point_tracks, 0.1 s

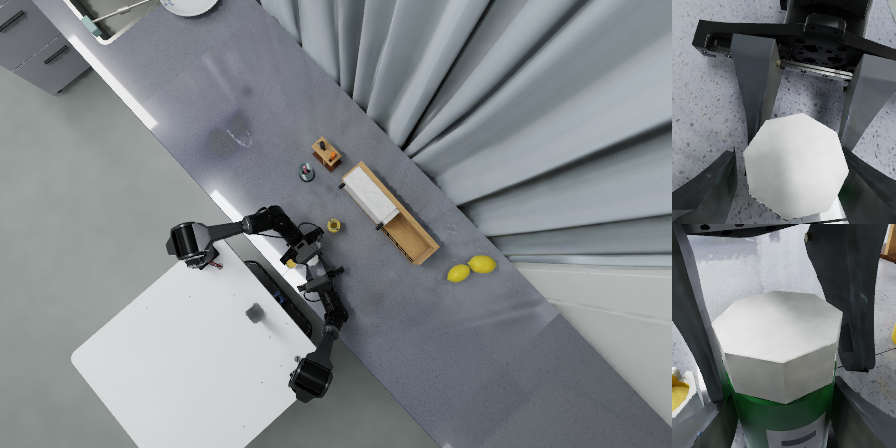R -79 127 1262, -39 -86 32, 91 -40 3, 44. L -80 113 1238, 42 59 69, -77 63 -7, 54. Camera 1299, 0 -10 -100
0: (326.7, 292.5, 1.223)
1: (304.9, 264.4, 1.260)
2: (321.8, 256.9, 1.263)
10: (294.7, 237.4, 1.155)
11: (303.9, 264.3, 1.235)
12: (320.8, 250.3, 1.240)

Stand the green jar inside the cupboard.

0: (328.7, 291.6, 1.223)
1: (314.0, 260.3, 1.262)
2: (319.4, 258.2, 1.262)
10: (295.0, 237.6, 1.141)
11: (306.3, 265.1, 1.218)
12: (322.7, 249.9, 1.224)
